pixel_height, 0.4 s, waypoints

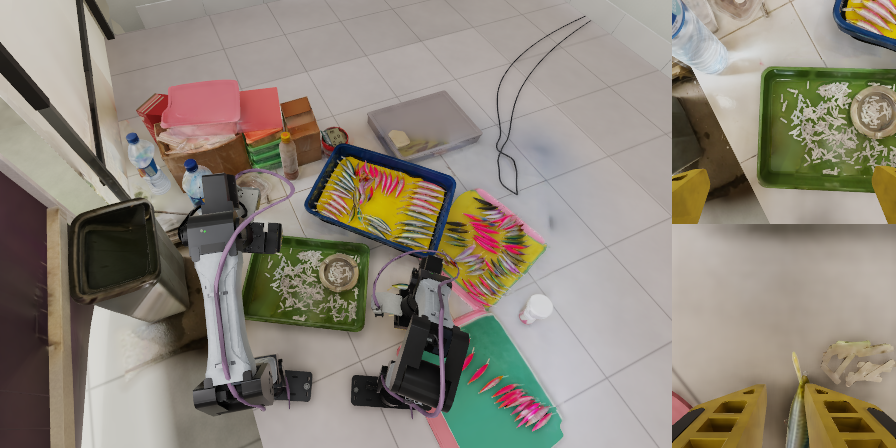R 183 971 265, -21 98 0, 10 2 100, 23. L -182 686 364, 1 89 45, 100 1 -5, 94. Camera 994, 1 87 50, 100 -1 0

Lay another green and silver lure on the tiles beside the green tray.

R400294114501500500499 L250236308500500500501
